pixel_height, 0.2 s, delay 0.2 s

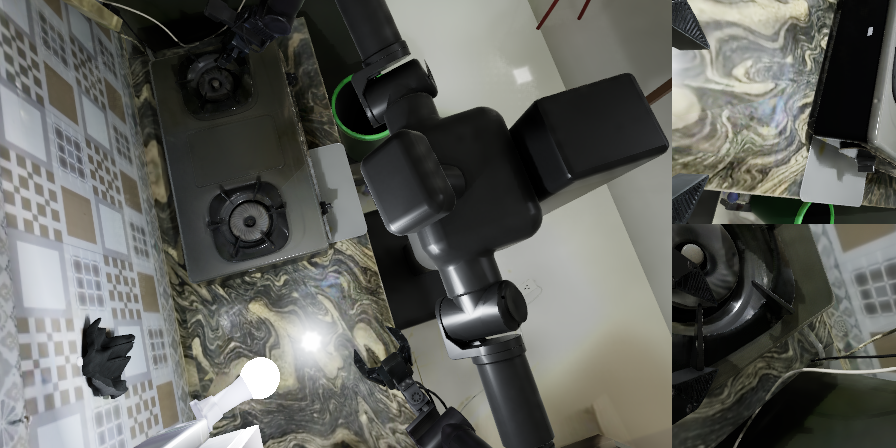R -351 1188 808, -62 77 17, 25 -1 97, 56. L 94 1279 -35, -44 64 62, 82 0 57, 103. Camera 1394, 0 97 22, 100 0 0

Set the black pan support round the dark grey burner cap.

R223056192500500500479 L369337115500500500501
